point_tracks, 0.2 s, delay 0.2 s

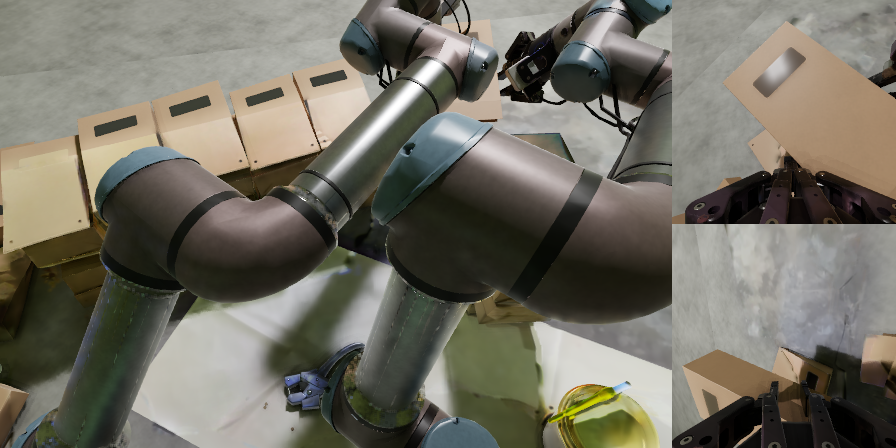R 335 -281 890, -29 10 95, 9 99 -8, 30. L 181 -302 910, 24 25 94, 67 66 -35, 1. Camera 871, 0 -58 -81
0: (546.8, 57.3, 0.776)
1: (501.2, 72.7, 0.892)
2: (504.1, 96.6, 0.888)
10: (420.4, 40.0, 0.798)
11: (427.7, 80.0, 0.907)
12: (420.3, 74.6, 0.914)

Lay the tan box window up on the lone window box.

0: (543.0, 63.1, 0.812)
1: (497.3, 79.3, 0.927)
2: (501.6, 102.1, 0.922)
10: (424.3, 50.1, 0.826)
11: (429.9, 88.2, 0.935)
12: (422.5, 83.2, 0.942)
